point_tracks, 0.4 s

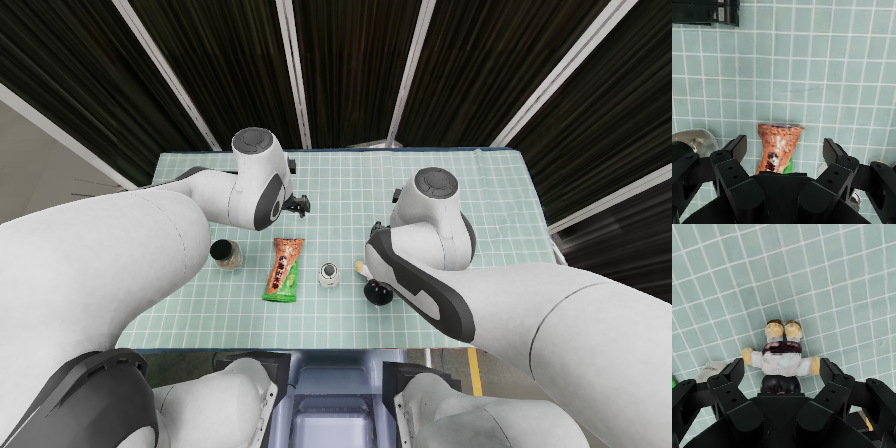R 161 57 748, 0 38 92, 96 24 -10, 85. L -143 -26 781, 0 36 93, 100 -1 0, 85. Camera 876, 0 -38 -93
0: (405.8, 228.8, 0.637)
1: (376.5, 240.2, 0.753)
2: (414.6, 249.9, 0.742)
10: (277.1, 195.2, 0.669)
11: (304.1, 214.4, 0.781)
12: (267.1, 214.9, 0.780)

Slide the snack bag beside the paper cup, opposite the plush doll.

0: (405.8, 228.8, 0.637)
1: (376.5, 240.1, 0.753)
2: (414.5, 249.9, 0.742)
10: (275.6, 193.8, 0.670)
11: (302.8, 214.3, 0.781)
12: (265.7, 213.9, 0.781)
